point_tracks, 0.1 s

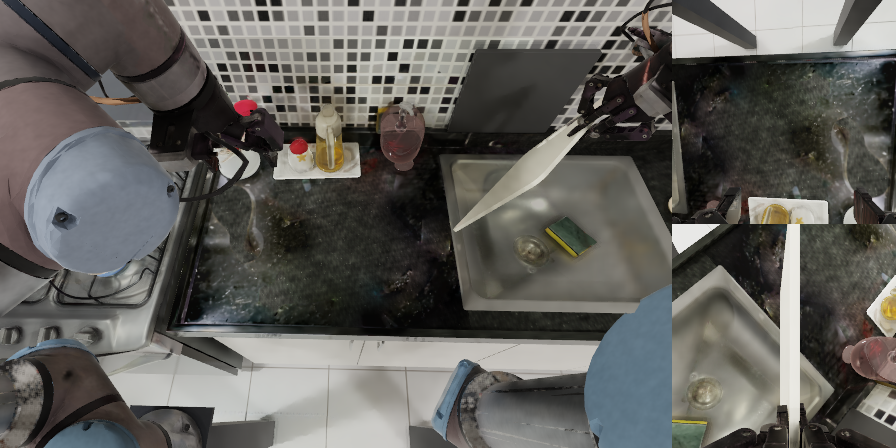R 430 -163 609, -20 29 94, -67 -74 8, 8. L -136 -91 517, 18 33 93, -98 4 17, 88. Camera 806, -1 -49 -87
0: (651.2, 87.4, 0.497)
1: (585.1, 137.9, 0.608)
2: (573.5, 126.3, 0.610)
10: (201.9, 113.6, 0.406)
11: (212.1, 166.1, 0.526)
12: (279.3, 161.0, 0.508)

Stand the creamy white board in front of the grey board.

0: (637.7, 64.9, 0.530)
1: (579.1, 117.0, 0.641)
2: (572.2, 108.7, 0.645)
